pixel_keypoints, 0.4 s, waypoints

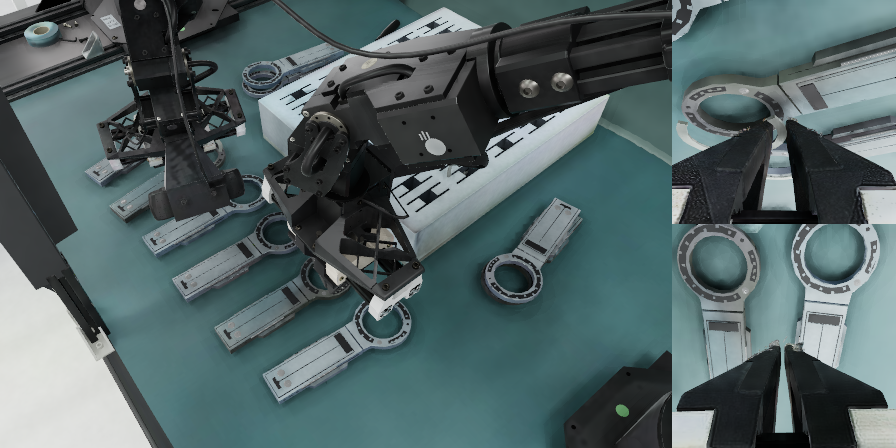R -2 50 513, -3 58 81, 62 65 -44, 0. L -191 -86 700, -17 26 95, -92 30 -24, 6. Camera 510, -1 -64 -77

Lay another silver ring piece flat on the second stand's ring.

R503459500491572500505594500 L336333510338398510354391508
